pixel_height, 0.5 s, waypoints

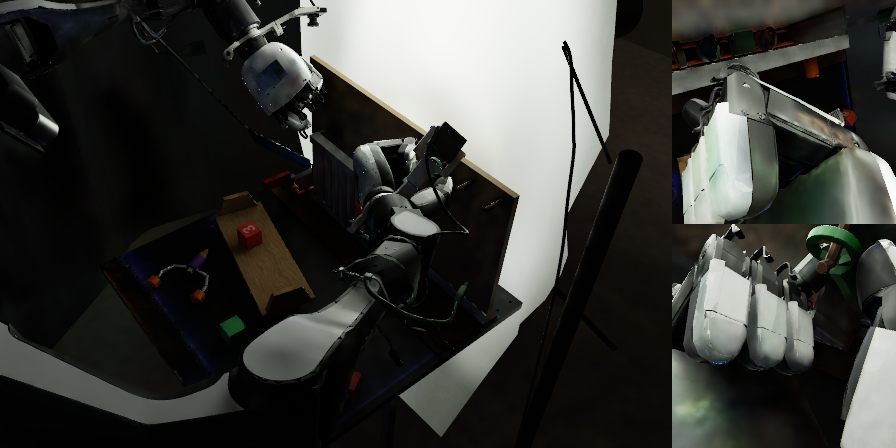R 141 559 721, 64 61 46, 58 0 -81, 14, tips 38 91 63, 38 50 69, 24 73 2, 39 70 -12, 51 69 -27. L -71 569 933, 13 87 48, 55 34 -76, 57, tips 8 -117 89, 9 -35 90, 14 -77 23, 30 -77 13, 48 -76 3. Camera 775, 0 67 75, 100 0 0

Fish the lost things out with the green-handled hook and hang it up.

R413185227500500500486 L294106206500500500505t500500500i500499500
